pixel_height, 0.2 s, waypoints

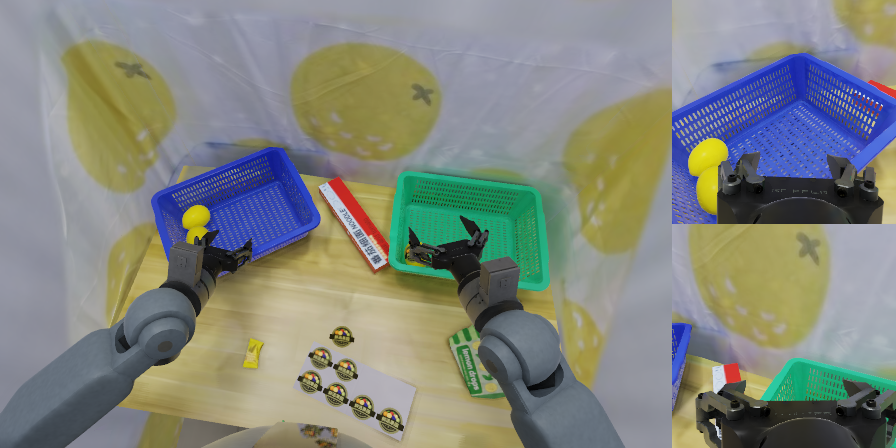R 191 645 344, -18 43 88, 98 -3 22, 103. L -226 725 351, 10 63 77, 97 11 -22, 74. Camera 863, 0 88 47, 100 0 0

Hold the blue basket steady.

R418217205497498499500 L230235140495500507499
